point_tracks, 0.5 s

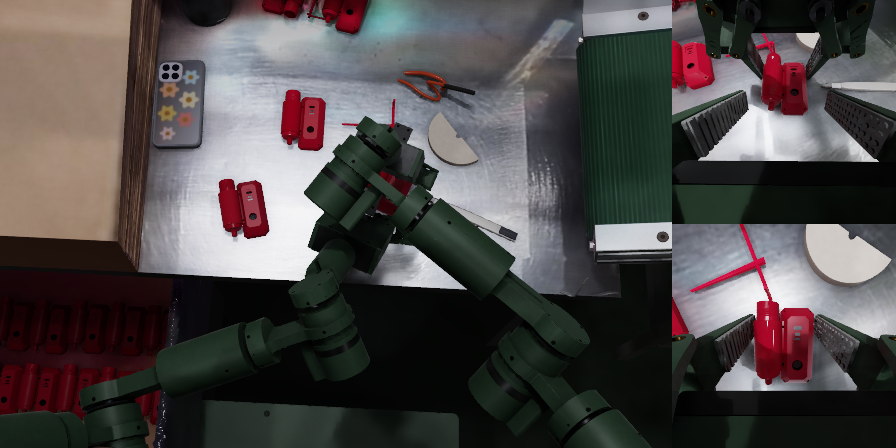R 94 -88 1242, 13 4 99, 91 39 -13, 69. L 68 -40 1196, 27 -34 90, 91 39 -13, 85. Camera 1157, 0 -33 -95
0: (390.3, 159.7, 1.123)
1: (369.2, 158.2, 1.248)
2: (420.5, 179.2, 1.236)
10: (361.4, 224.0, 1.088)
11: (412.1, 211.0, 1.189)
12: (349.2, 184.7, 1.203)

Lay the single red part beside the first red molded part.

0: (390.3, 159.7, 1.123)
1: (371.0, 158.9, 1.247)
2: (418.7, 178.4, 1.236)
10: (363.4, 219.7, 1.101)
11: (413.3, 207.2, 1.202)
12: (351.0, 181.4, 1.216)
